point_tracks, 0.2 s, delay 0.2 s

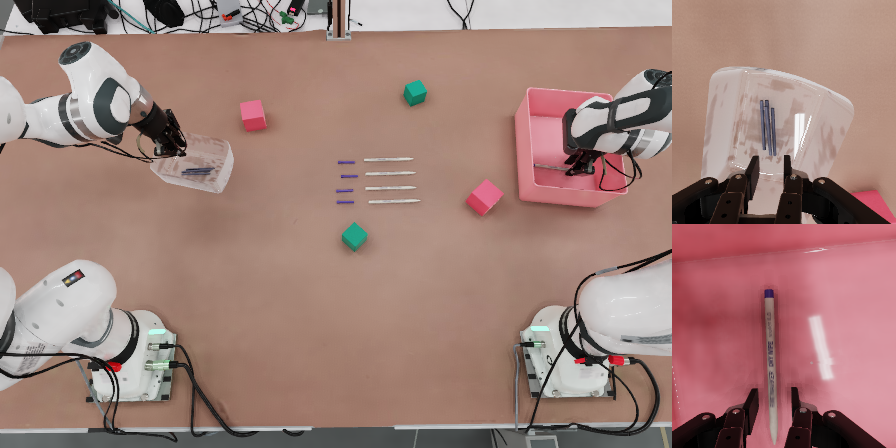R 669 -162 1143, 0 38 93, 17 -91 37, 35. L -415 -203 1078, 21 35 91, -2 -93 36, 27. Camera 1040, -1 -36 -93
0: (595.5, 143.5, 1.032)
1: (570.9, 175.6, 1.133)
2: (570.0, 159.1, 1.153)
10: (153.3, 122.9, 0.968)
11: (182.4, 141.2, 1.086)
12: (180.4, 156.2, 1.069)

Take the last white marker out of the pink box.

0: (595.5, 143.5, 1.032)
1: (570.6, 170.3, 1.139)
2: (570.3, 164.3, 1.147)
10: (153.2, 122.9, 0.968)
11: (182.4, 141.3, 1.086)
12: (180.4, 156.1, 1.069)
